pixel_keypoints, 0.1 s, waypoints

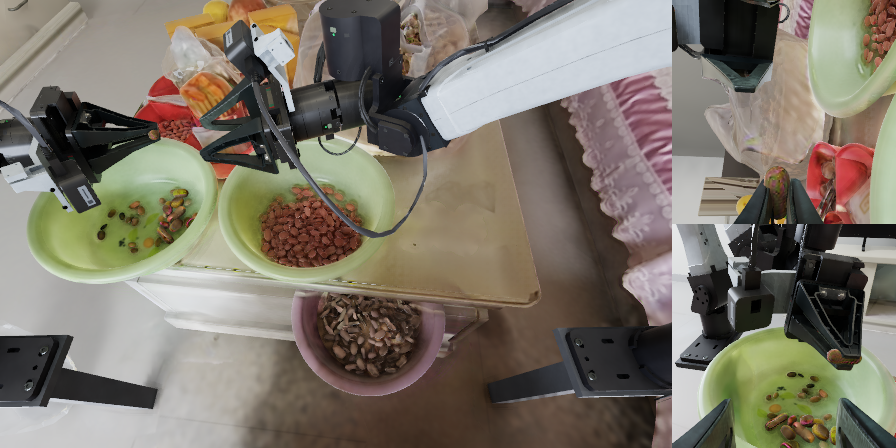R -138 -99 372, -97 25 -3, -23 -83 51, 50. L -233 -112 404, 94 -19 27, -7 69 72, 10. Camera 437, 1 -53 -85

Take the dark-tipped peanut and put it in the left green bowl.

R524377412424471499420387481 L208397527326407561323380582
